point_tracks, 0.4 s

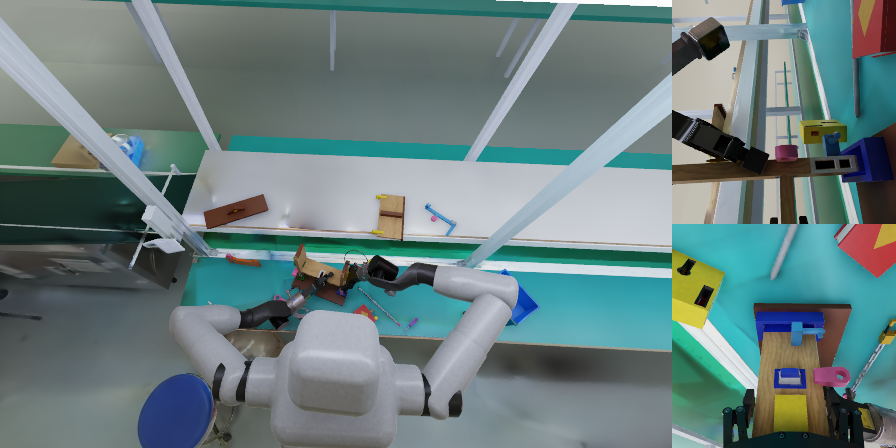R 41 214 1104, -42 30 86, -36 81 -46, 69. L -23 212 1139, 78 -54 31, -1 48 88, 20. Camera 1196, 2 -49 -87
0: (361.5, 274.1, 1.001)
1: (350.2, 268.5, 1.124)
2: (342.4, 288.9, 1.084)
10: (306.1, 294.6, 1.102)
11: (330.3, 277.9, 1.156)
12: (330.3, 274.7, 1.121)

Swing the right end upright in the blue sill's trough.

0: (361.5, 274.1, 1.001)
1: (350.2, 268.4, 1.124)
2: (342.3, 289.0, 1.083)
10: (298.6, 300.2, 1.091)
11: (323.4, 283.1, 1.145)
12: (323.1, 280.0, 1.110)
